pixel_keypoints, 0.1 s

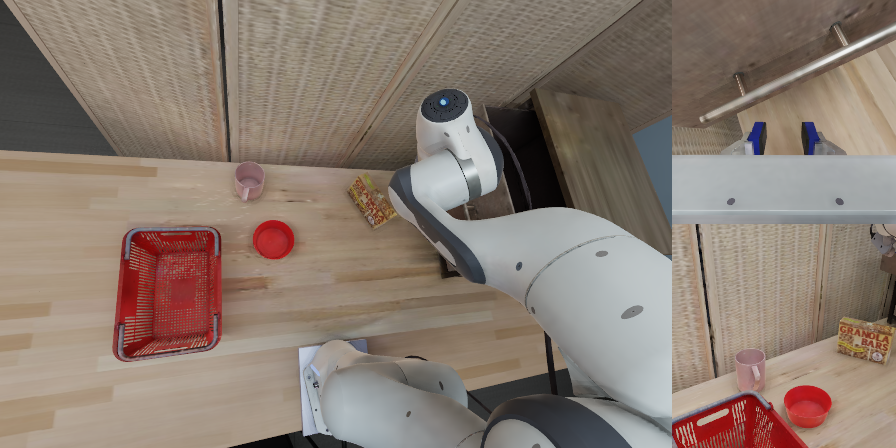R 253 -110 725, 30 25 92, -32 94 -15, 36. Camera 868, 30 -30 -91

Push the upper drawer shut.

R612403516612422513607448515
